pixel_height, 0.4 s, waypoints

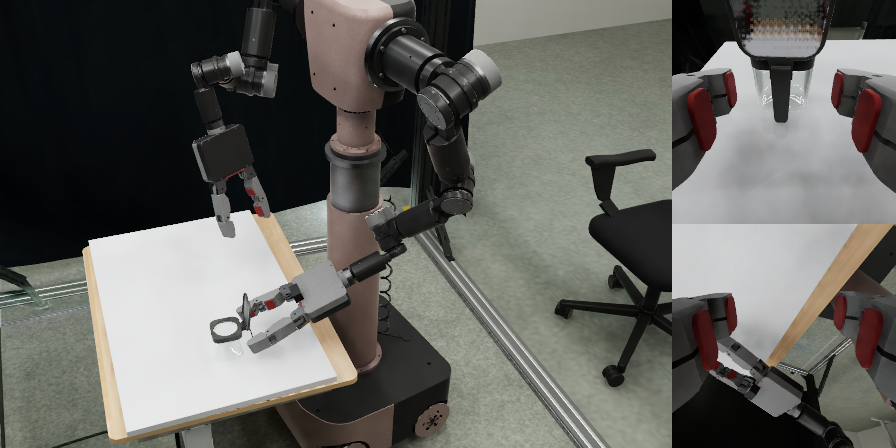R -241 1128 1647, 25 94 -22, 69 -1 73, 106. L -220 1249 1362, -89 36 -29, -30 3 95, 106. Base. Camera 1306, 0 56 83, 100 0 0

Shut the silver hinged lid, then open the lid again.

R247224177500499499500 L253324072500500498500 B500500500
